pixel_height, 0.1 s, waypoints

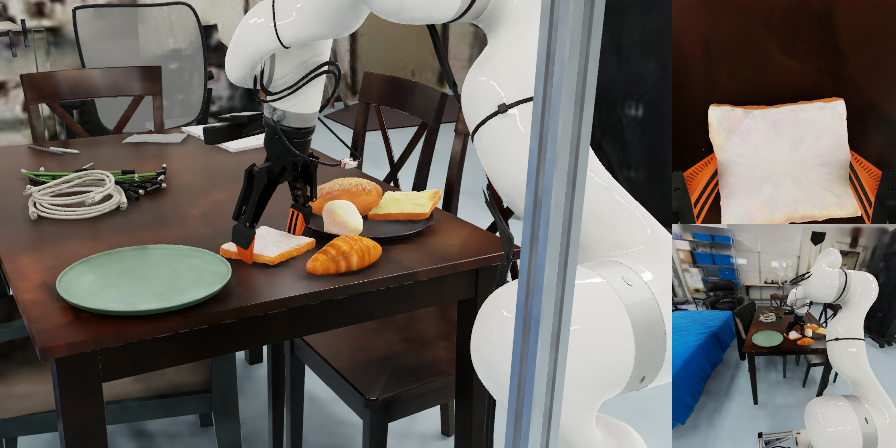R -114 502 1342, -18 97 14, 61 0 79, 111. Camera 508, 0 32 95, 100 0 0

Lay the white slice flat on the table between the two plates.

R269249005500500500524
